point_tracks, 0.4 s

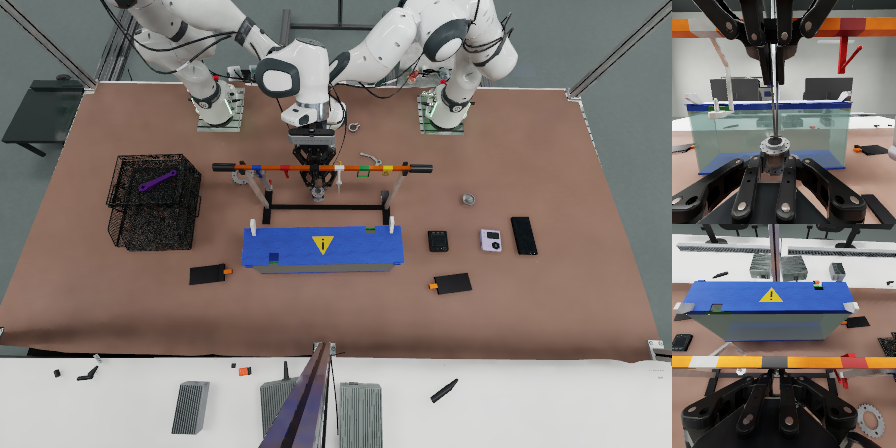R -65 -160 860, -1 77 64, -100 -1 0, 12. L -63 -106 964, 0 97 -24, -100 1 3, 29. Camera 1050, 0 -31 -95
0: (314.0, 136.9, 0.783)
1: (320.7, 173.8, 0.860)
2: (310.4, 173.7, 0.860)
10: (318.8, 163.3, 0.993)
11: (311.5, 194.2, 0.965)
12: (325.2, 194.1, 0.964)

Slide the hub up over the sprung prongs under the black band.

0: (314.8, 136.2, 0.783)
1: (319.7, 173.1, 0.860)
2: (313.4, 173.0, 0.860)
10: (318.8, 162.4, 0.991)
11: (315.5, 193.4, 0.963)
12: (321.1, 193.4, 0.962)
